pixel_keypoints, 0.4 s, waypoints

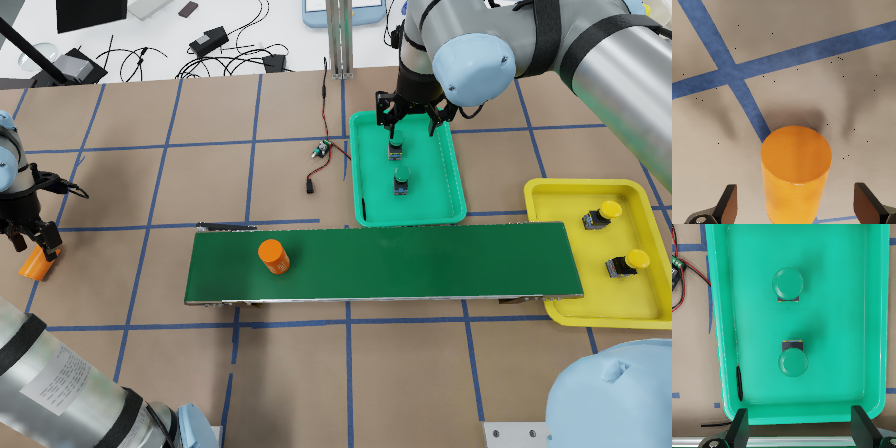R 143 -175 698, 6 41 91, 100 -4 -5, 71. L -685 70 837, -12 84 53, 95 25 -17, 82. Camera 792, -6 -41 -91

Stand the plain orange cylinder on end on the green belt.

R584292500549365500599362500 L188484507225560505187541507
